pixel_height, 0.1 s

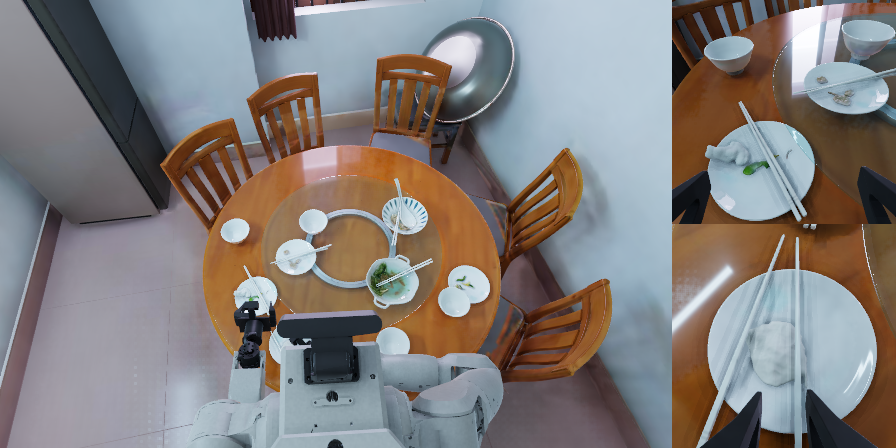R -120 1377 386, -50 74 44, 67 2 74, 27. L -269 1280 516, -5 37 93, 100 2 4, 89. Camera 1459, 0 83 56, 100 0 0

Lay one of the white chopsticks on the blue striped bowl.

R301350083502500499500
